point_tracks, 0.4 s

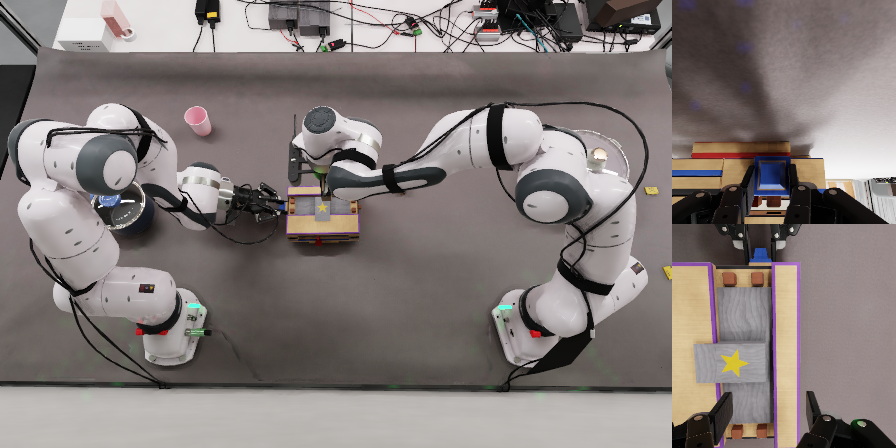R -25 -113 1159, 2 31 95, -1 -95 31, 65. L -169 -54 1274, 88 16 45, -1 -94 35, 31. Camera 1214, -1 -34 -94
0: (325.4, 168.0, 1.045)
1: (327.4, 199.2, 1.146)
2: (327.4, 172.9, 1.172)
10: (248.2, 200.5, 1.219)
11: (284.5, 200.3, 1.283)
12: (283.9, 214.8, 1.265)

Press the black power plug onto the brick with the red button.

0: (360.0, 166.1, 1.020)
1: (356.0, 196.6, 1.125)
2: (357.6, 169.5, 1.147)
10: (248.2, 200.6, 1.219)
11: (284.3, 204.6, 1.277)
12: (284.1, 210.4, 1.270)
